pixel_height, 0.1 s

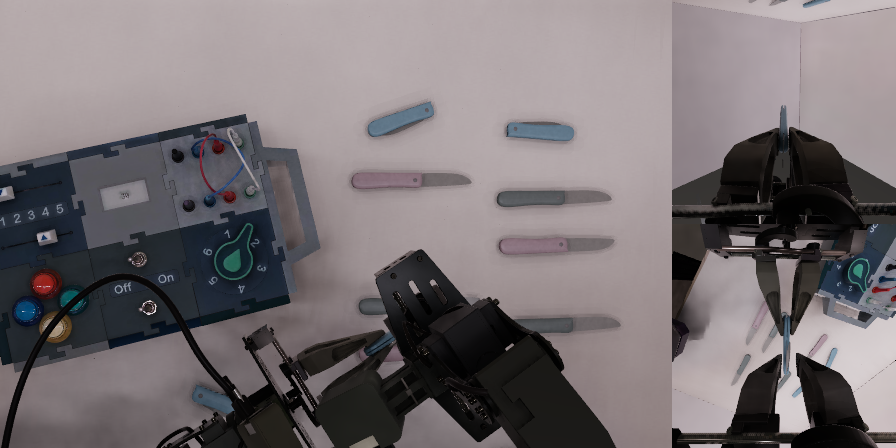R 141 611 -40, -4 100 7, -54 -8 84, 17. L 112 646 -58, 84 -1 54, -54 1 84, 8. Camera 844, 11 99 9, 99 -11 0

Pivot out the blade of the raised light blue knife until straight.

R408330224497500498501 L376344196499500500492
